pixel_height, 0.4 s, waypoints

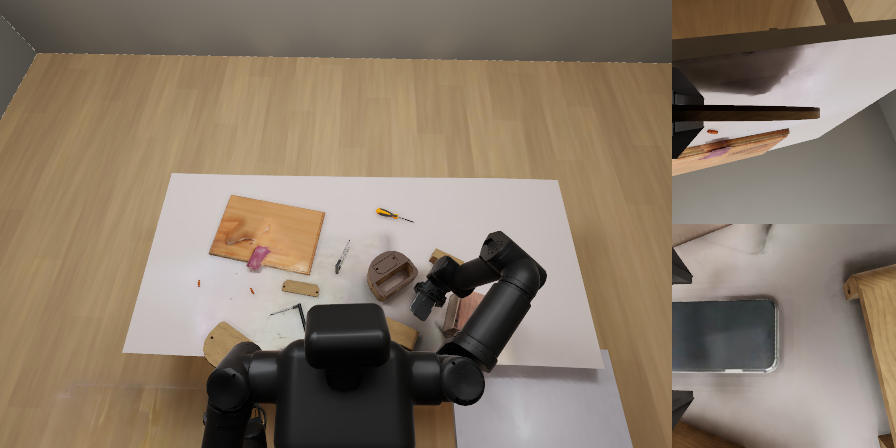R 328 1326 272, 0 100 0, -80 0 60, 77. L -375 1311 27, -32 26 91, 22 -92 34, 11. Camera 1375, -2 92 40, 100 2 0

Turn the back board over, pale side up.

R427297049500500500501 L243364030535499478489
